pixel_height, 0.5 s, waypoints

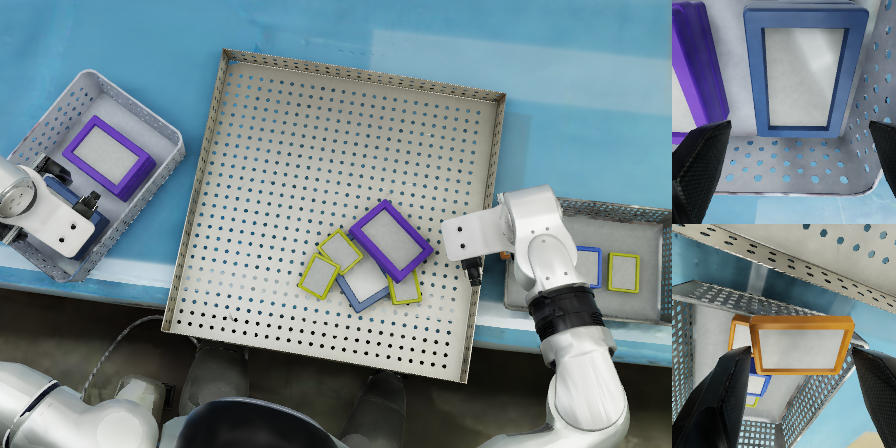R 224 870 156, 15 99 7, -19 -4 98, 57. L -371 885 192, -11 99 9, -60 0 -80, 78. Camera 966, 0 98 19, 100 0 0

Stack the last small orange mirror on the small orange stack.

R552260062496533495481 L045209081500500500501
